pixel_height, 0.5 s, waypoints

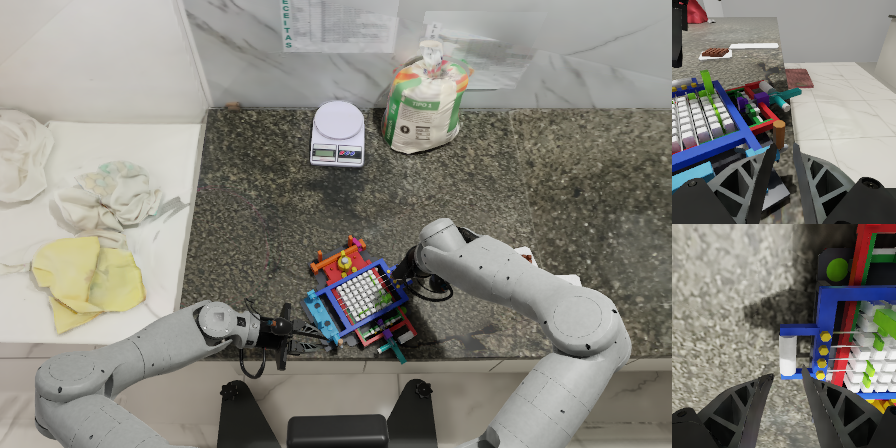R 199 1154 490, -13 96 24, -87 0 -49, 28. L -7 1163 315, 92 38 -3, -3 -1 -100, 19. Camera 1236, 2 88 47, 100 -2 0

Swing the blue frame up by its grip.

R405274041498500499498 L296336098501499501501
